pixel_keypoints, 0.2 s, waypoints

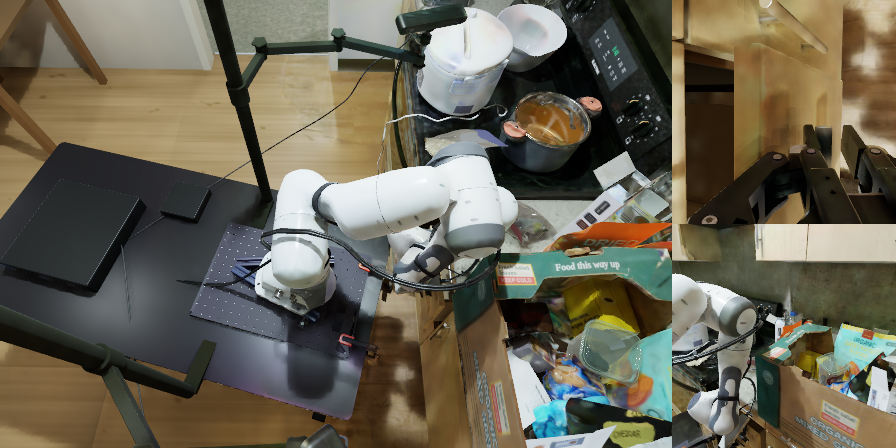R 304 233 1327, 38 68 63, -92 19 34, 23. Camera 1513, 0 -48 -88

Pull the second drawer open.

R576568493588599497578600494
